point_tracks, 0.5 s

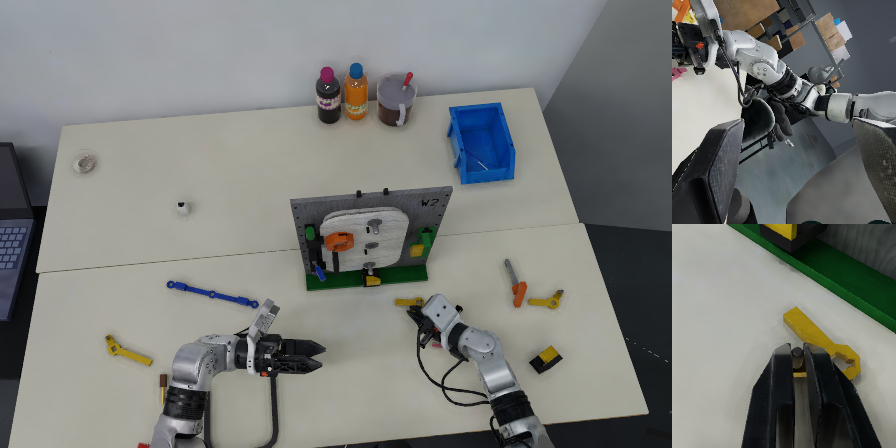R 155 177 1021, -65 -27 71, 64 -69 32, 6. L -31 218 828, 100 3 -7, -7 12 -99, 61. Camera 1017, -2 -44 -90
0: (461.8, 337.2, 0.936)
1: (408.9, 316.5, 1.016)
2: (416.7, 306.7, 1.025)
10: (244.9, 353.6, 0.836)
11: (314.2, 366.9, 0.788)
12: (319.5, 348.0, 0.868)

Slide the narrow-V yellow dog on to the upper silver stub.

0: (454.5, 352.7, 0.896)
1: (405.4, 322.5, 0.982)
2: (412.7, 315.8, 0.988)
10: (244.9, 353.5, 0.835)
11: (314.3, 367.0, 0.787)
12: (319.6, 347.9, 0.868)
